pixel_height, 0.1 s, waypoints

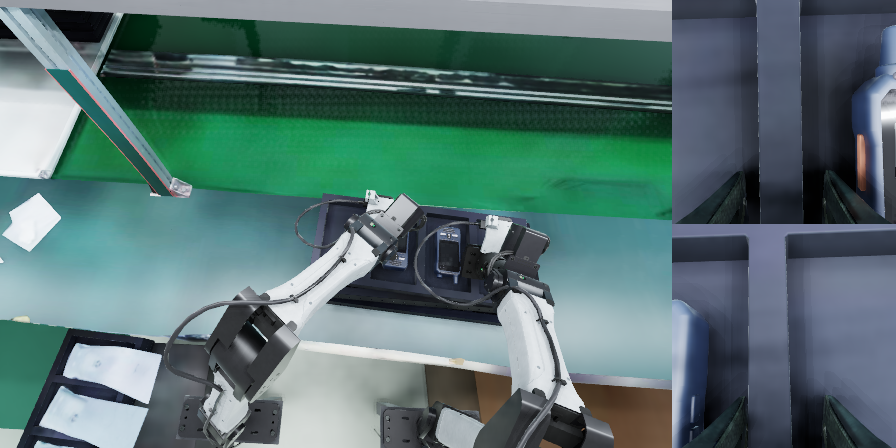R 333 740 269, 9 81 58, 99 0 -15, 37. L 95 741 303, 5 90 42, 99 1 -14, 39. Camera 837, 2 91 42, 100 -2 0

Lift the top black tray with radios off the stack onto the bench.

R472257086496497501463 L369244080498500501461
